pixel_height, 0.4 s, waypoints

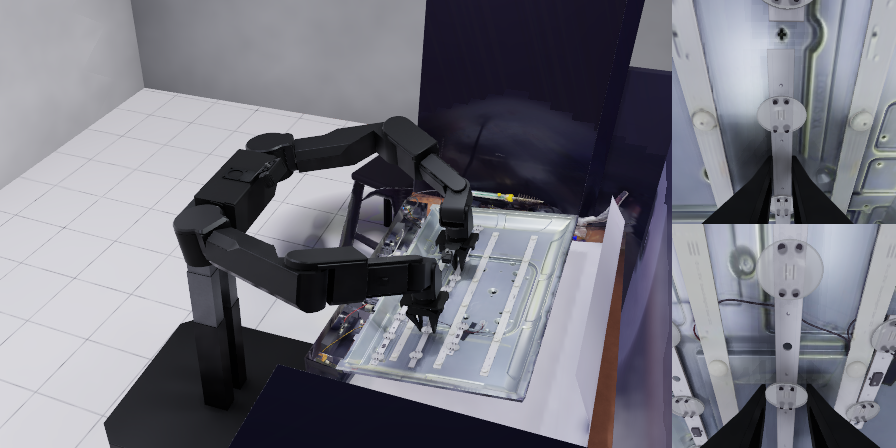R 219 1190 1303, 15 99 -5, 91 -16 -38, 30. L 327 1192 1543, 14 99 -7, -91 15 40, 14. Base. Camera 1279, 0 56 83, 100 0 0

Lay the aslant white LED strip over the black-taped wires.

R428329083499500500493 L459267084500500500497 B500500500
